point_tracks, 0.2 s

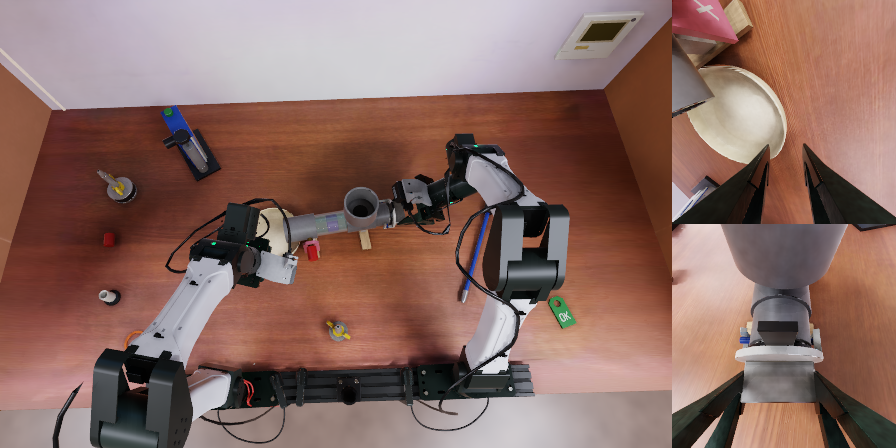R 149 -29 890, -72 34 61, -18 -93 30, 54. L -173 84 863, 6 12 99, -22 97 -10, 32. Camera 903, -1 -35 -94
0: (445.5, 191.5, 0.817)
1: (403.5, 226.3, 0.879)
2: (396.1, 197.2, 0.901)
10: (243.4, 260.1, 0.744)
11: (256.8, 272.5, 0.860)
12: (262.2, 250.1, 0.866)

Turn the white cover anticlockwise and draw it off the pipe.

0: (445.5, 191.5, 0.817)
1: (403.0, 224.2, 0.881)
2: (396.7, 199.4, 0.900)
10: (243.4, 261.3, 0.745)
11: (256.8, 273.6, 0.862)
12: (262.2, 251.1, 0.867)
